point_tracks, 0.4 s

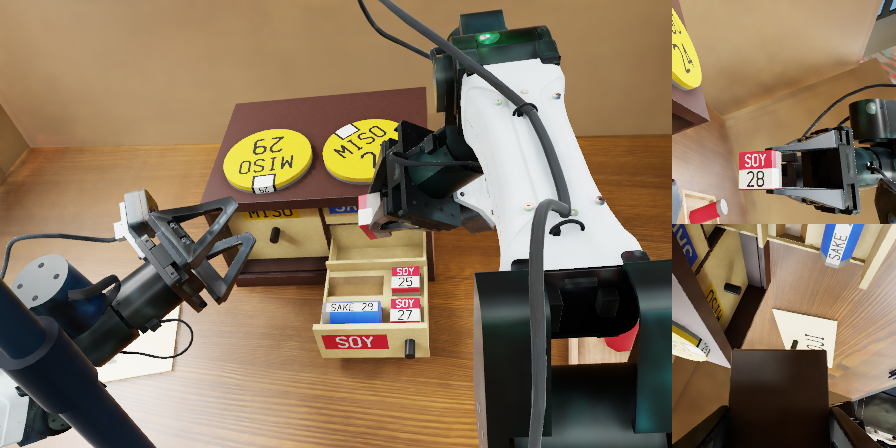R 46 -16 625, -51 38 77, -1 90 -44, 37. L -108 3 622, 76 -62 22, -7 -41 -91, 85. Camera 700, -16 -69 -71
0: (452.4, 156.9, 0.533)
1: (378.1, 186.1, 0.638)
2: (379.5, 233.1, 0.613)
10: (143.2, 298.8, 0.596)
11: (223.4, 205.1, 0.575)
12: (246.1, 244.9, 0.670)

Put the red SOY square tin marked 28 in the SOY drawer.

0: (424.1, 137.6, 0.547)
1: (339.7, 175.1, 0.633)
2: (339.2, 191.1, 0.624)
10: (167.3, 301.8, 0.598)
11: (239.9, 200.4, 0.580)
12: (262.2, 242.2, 0.675)
